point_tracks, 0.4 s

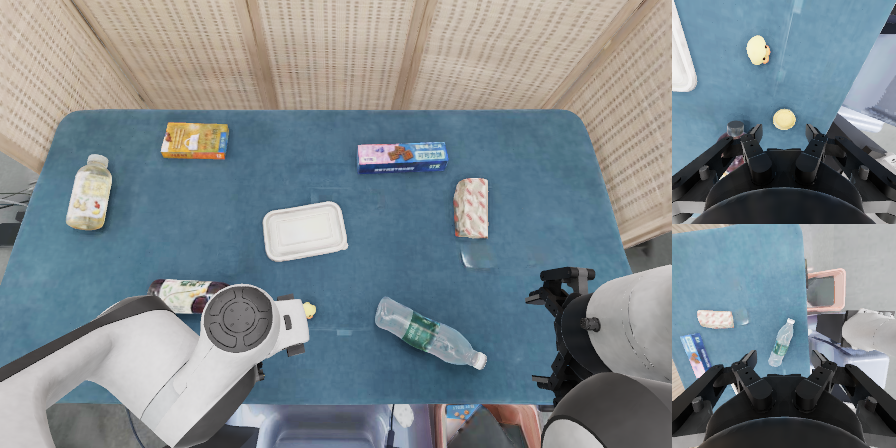R 250 142 430, 1 35 94, -10 93 -34, 85. L -159 223 655, -18 39 90, 24 91 -34, 68. Camera 760, 1 -35 -94
0: (609.0, 333.7, 0.317)
1: (534.6, 296.1, 0.448)
2: (543.0, 385.1, 0.412)
10: (248.9, 336.3, 0.547)
11: (255.7, 366.7, 0.640)
12: (248.1, 318.9, 0.670)

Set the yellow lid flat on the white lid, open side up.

10: (249.8, 337.0, 0.553)
11: (256.9, 366.7, 0.647)
12: (248.9, 319.4, 0.676)
